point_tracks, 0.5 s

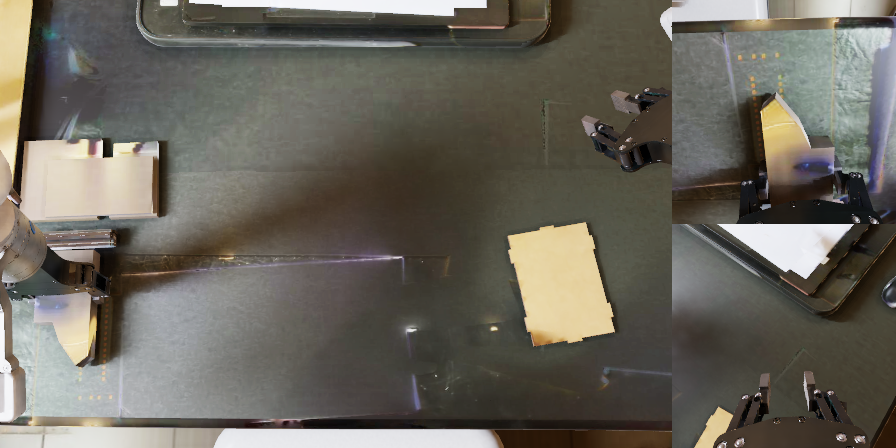R 258 -101 762, -45 -33 83, 77 -62 16, 32. L -281 72 849, 2 34 94, -100 4 1, 58. Camera 856, -2 -27 -96
0: (721.1, 148.9, 0.662)
1: (593.3, 132.7, 0.758)
2: (633.0, 99.2, 0.766)
10: (21.1, 258.4, 0.736)
11: (28.0, 295.1, 0.849)
12: (102.7, 292.1, 0.848)

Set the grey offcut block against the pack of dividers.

0: (721.0, 148.8, 0.662)
1: (593.1, 132.8, 0.758)
2: (633.0, 99.2, 0.766)
10: (24.8, 259.2, 0.744)
11: (39.6, 295.5, 0.856)
12: (96.5, 293.2, 0.856)
